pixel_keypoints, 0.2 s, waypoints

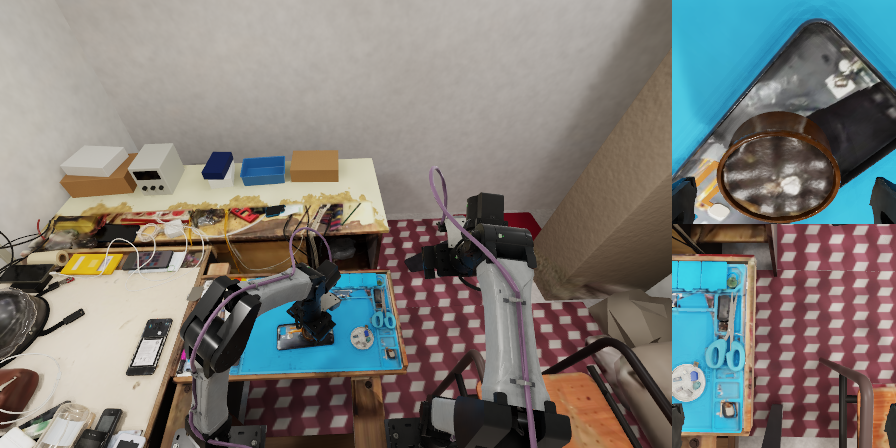R 253 93 694, -2 25 97, 100 -4 3, 90. L -70 301 879, -1 71 71, 74 48 -47, 77. Camera 888, -1 -69 -72

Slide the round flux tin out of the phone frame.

L473628509486673512465644505
